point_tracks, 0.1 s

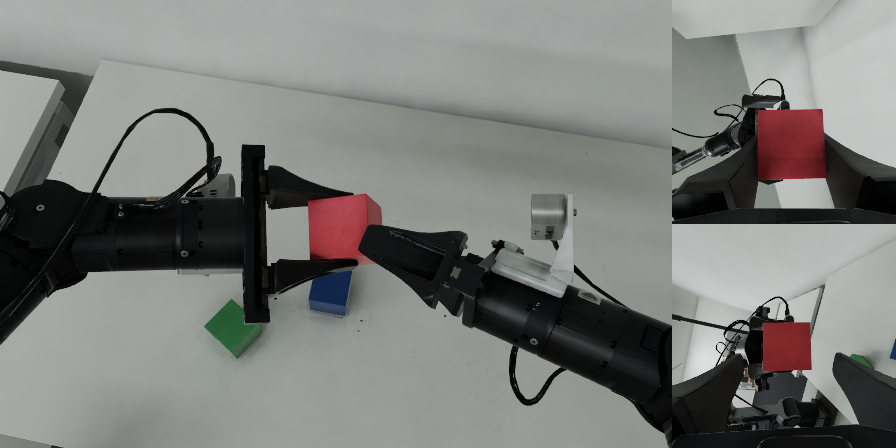R 48 25 443, -85 -35 39, 33 21 92, 88. L 1 7 457, 98 0 21, -5 -98 21, 48. Camera 750, 0 -41 -91
0: (544.0, 316.7, 0.397)
1: (377.9, 243.8, 0.394)
2: (409.4, 264.8, 0.493)
10: (187.6, 233.1, 0.431)
11: (334.8, 192.9, 0.464)
12: (338.8, 272.9, 0.449)

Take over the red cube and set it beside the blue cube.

0: (523.5, 307.7, 0.401)
1: (362.7, 235.7, 0.403)
2: (392.2, 254.1, 0.490)
10: (187.4, 232.9, 0.431)
11: (335.9, 217.2, 0.459)
12: (337.4, 247.2, 0.454)
